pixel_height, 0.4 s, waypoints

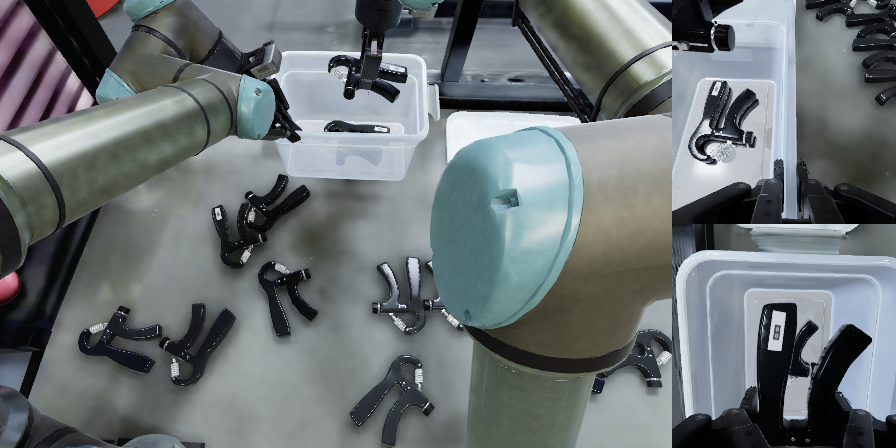R 42 543 615, -12 99 0, -6 -1 -100, 61. L -94 591 513, 53 85 -3, -5 0 -100, 12. Camera 765, -2 88 48, 100 2 0

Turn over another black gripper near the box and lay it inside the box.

R360096158500503500460 L293134174500500500488
